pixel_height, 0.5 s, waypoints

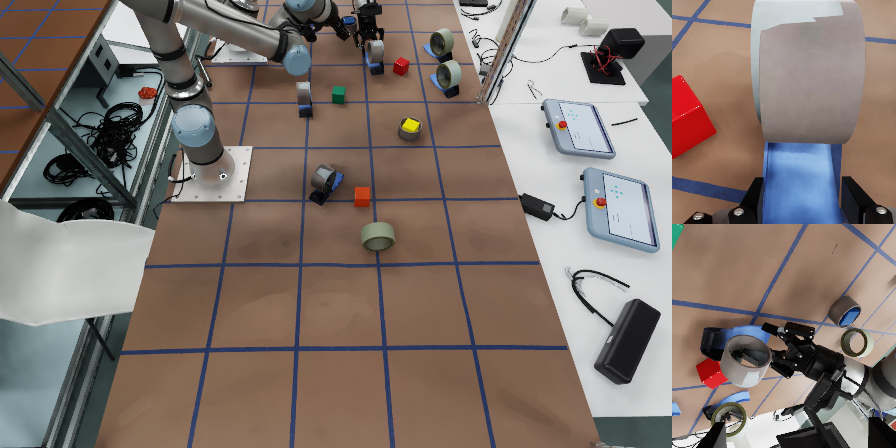R 13 697 1215, 37 63 68, -51 -47 72, 88. L 143 942 1397, 14 73 -67, -98 0 -21, 54. Camera 989, -1 86 50, 100 1 0

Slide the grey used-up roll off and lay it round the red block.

R341023291500500500501 L347036181501459504460
